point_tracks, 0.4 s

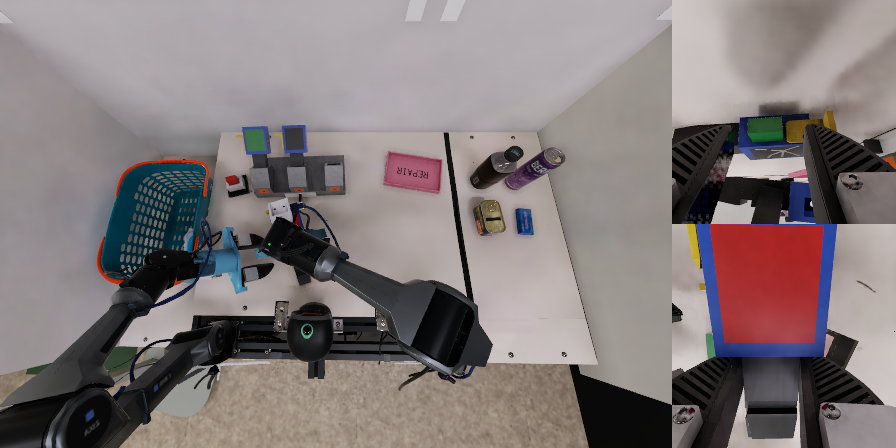R -104 53 631, -9 11 99, 95 -30 12, 36. L -194 87 656, 60 -1 80, -30 -93 21, 49. Camera 698, -1 -28 -96
0: (293.1, 242.4, 0.512)
1: (287.0, 247.0, 0.628)
2: (307.1, 240.5, 0.634)
10: (223.8, 261.3, 0.560)
11: (263.3, 243.5, 0.663)
12: (269.2, 267.3, 0.648)

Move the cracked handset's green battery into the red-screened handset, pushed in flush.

0: (293.0, 242.4, 0.512)
1: (293.5, 244.9, 0.630)
2: (300.7, 242.6, 0.632)
10: (225.1, 262.2, 0.562)
11: (265.2, 244.9, 0.664)
12: (271.6, 268.8, 0.645)
